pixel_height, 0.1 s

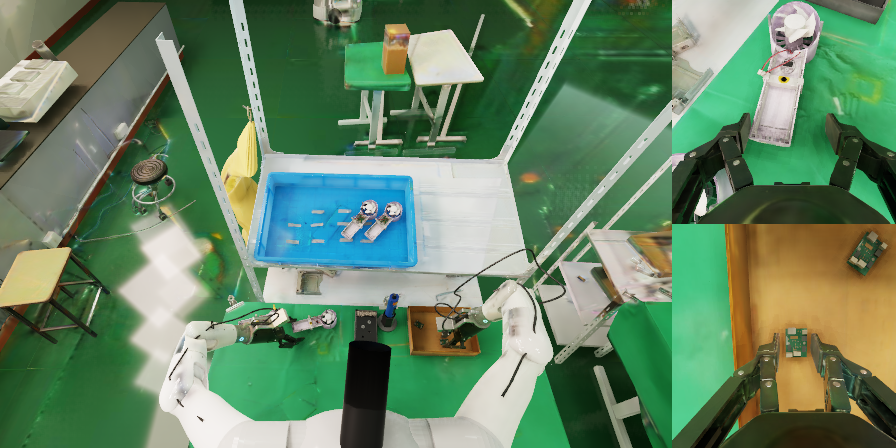R 419 1313 496, -24 97 4, 1 -4 100, 33. L -135 1310 538, 66 67 33, 44 0 -90, 76. Camera 1335, 0 78 63, 100 -1 0

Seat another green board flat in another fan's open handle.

R445341022500500500499 L298331024500499500501
